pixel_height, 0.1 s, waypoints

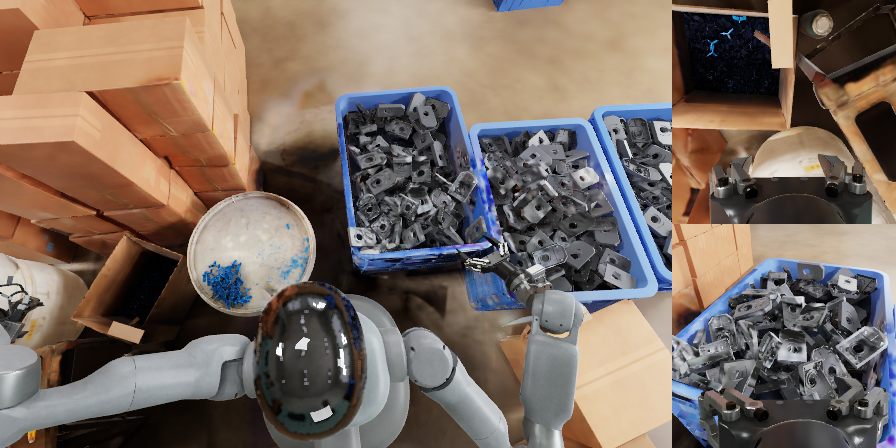R 407 938 273, -36 57 74, 90 0 44, 97. L -873 923 48, -33 94 10, -29 0 -96, 74. Camera 1153, -1 94 34, 100 1 0

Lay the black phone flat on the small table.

L036318228500500499501
